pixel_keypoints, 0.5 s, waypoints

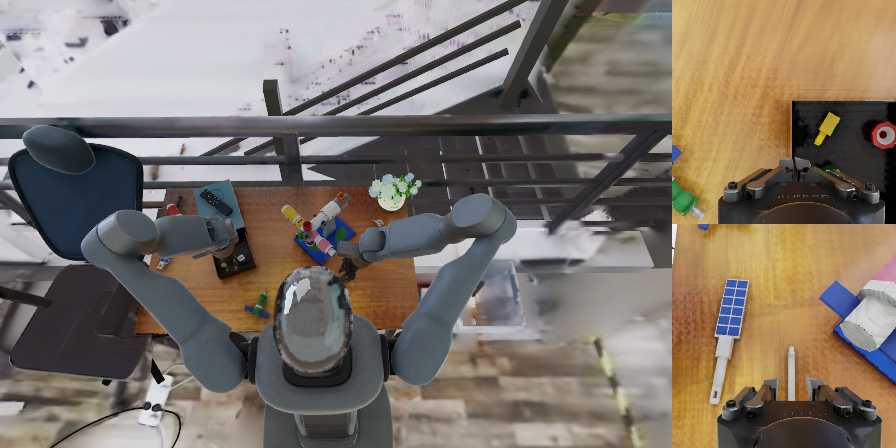R 14 187 1399, -34 43 83, 3 -88 47, 31. L -364 164 1423, -1 47 88, -36 -83 43, 3. Camera 1370, 0 -48 -88

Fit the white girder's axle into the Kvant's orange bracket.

R517561500504586502504570498 L395562489403578488403583491
